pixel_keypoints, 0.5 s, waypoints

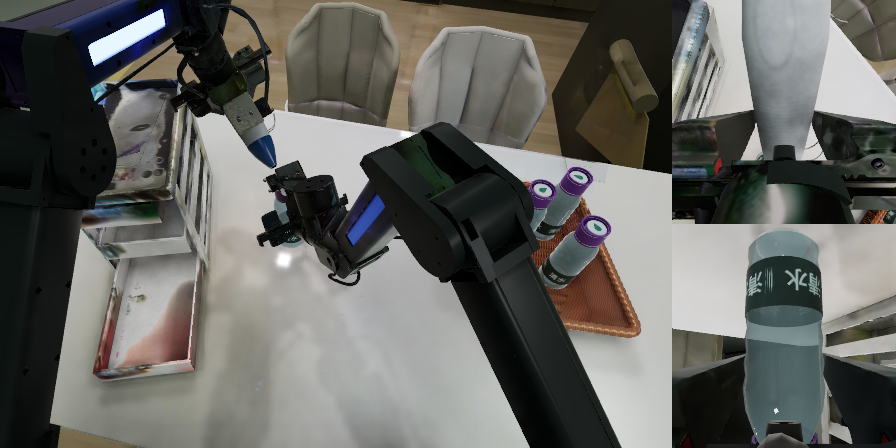R -89 -26 769, -45 -27 85, -85 40 -33, 55. L -172 -209 704, 5 20 98, 85 -52 6, 54. Camera 693, 3 -60 -80

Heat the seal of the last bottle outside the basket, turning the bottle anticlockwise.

R505467548455466499446504483 L375257500409311499391325502
